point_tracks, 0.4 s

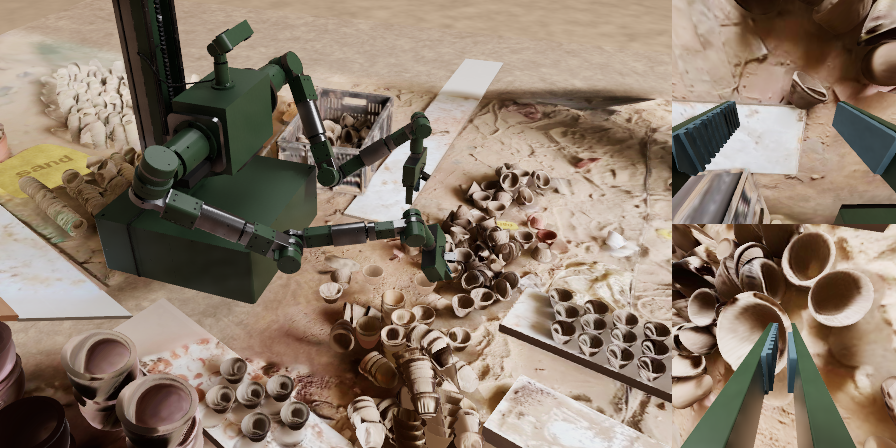R 332 151 1895, 45 60 66, -14 78 -61, 8. L 267 -104 2217, 0 83 56, -37 53 -77, 86. Camera 1294, 0 -83 -56
0: (433.3, 251.7, 1.816)
1: (447.7, 270.7, 1.904)
2: (447.3, 278.6, 1.886)
10: (415.0, 163.8, 2.149)
11: (408.4, 201.6, 2.176)
12: (416.7, 186.8, 2.258)

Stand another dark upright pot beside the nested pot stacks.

0: (430.0, 250.0, 1.795)
1: (444.4, 270.3, 1.881)
2: (444.2, 275.9, 1.869)
10: (414.6, 164.2, 2.148)
11: (408.0, 202.0, 2.176)
12: (416.3, 187.2, 2.257)
